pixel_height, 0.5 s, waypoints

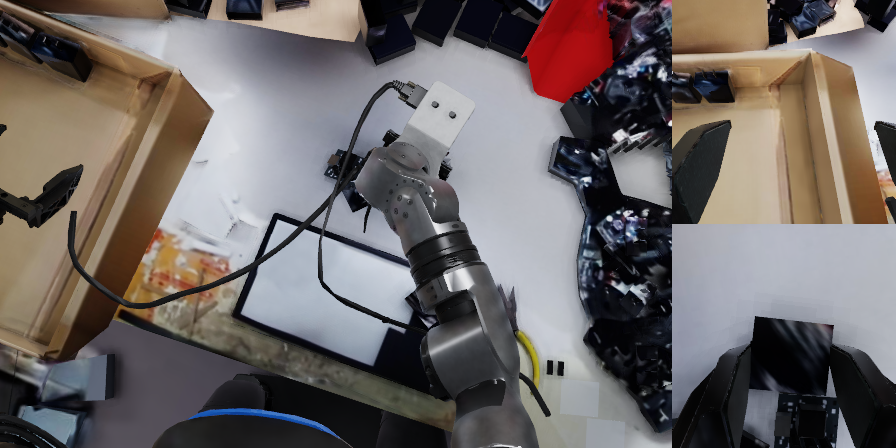R 101 857 239, 29 87 41, 84 -2 -54, 41. L -274 683 191, 41 60 69, 88 -7 -47, 82. Camera 888, 0 98 18, 100 0 0

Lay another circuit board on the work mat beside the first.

R425156061500500501493 L034153204
